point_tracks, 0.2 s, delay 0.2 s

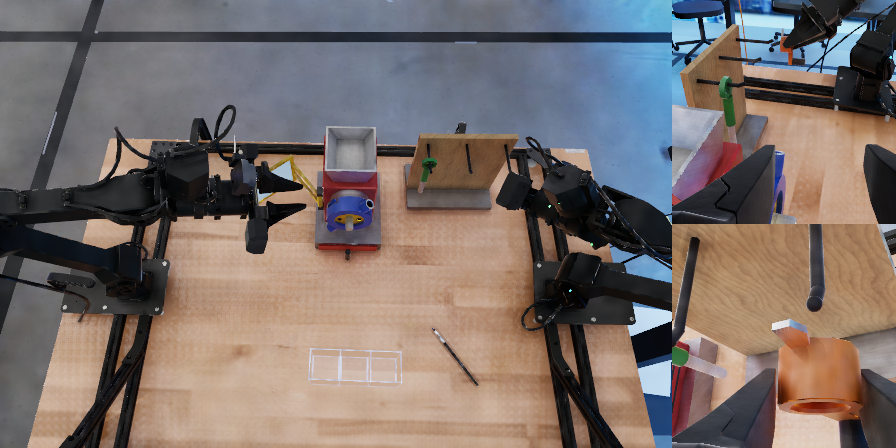R 350 -69 939, -35 -38 86, 87 21 45, 28. L -65 -45 791, 95 -3 30, 17 89 -43, 33. Camera 1022, 0 -43 -91
0: (559.1, 210.6, 0.836)
1: (504.7, 186.2, 0.928)
2: (521.7, 192.1, 0.950)
10: (223.1, 198.4, 0.755)
11: (299.2, 211.1, 0.780)
12: (295.0, 183.6, 0.803)

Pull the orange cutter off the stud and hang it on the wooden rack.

0: (558.2, 194.1, 0.843)
1: (509.8, 172.5, 0.941)
2: (516.9, 175.2, 0.950)
10: (223.1, 198.5, 0.755)
11: (299.2, 211.4, 0.780)
12: (295.0, 183.6, 0.803)
